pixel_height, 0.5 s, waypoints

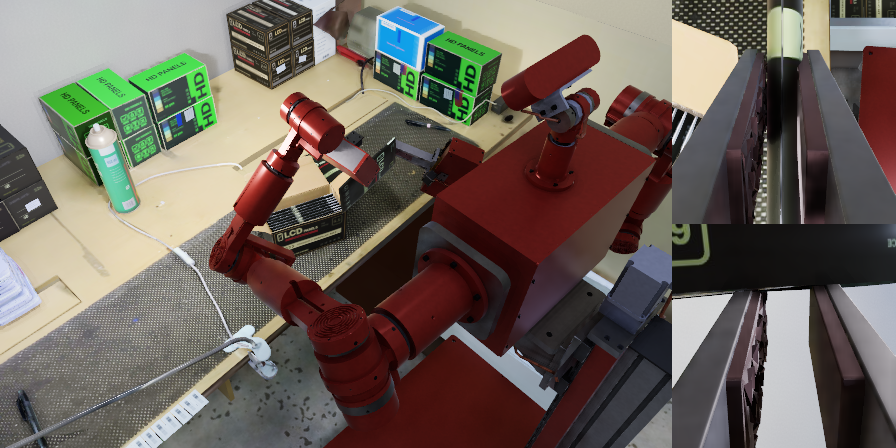R 127 761 954, -92 -30 26, 23 -93 -28, 12. L 41 751 855, 35 83 44, 73 5 -68, 8. Camera 977, 0 72 69, 100 0 0

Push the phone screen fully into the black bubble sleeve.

R401146216500500500519 L358174226500500500492
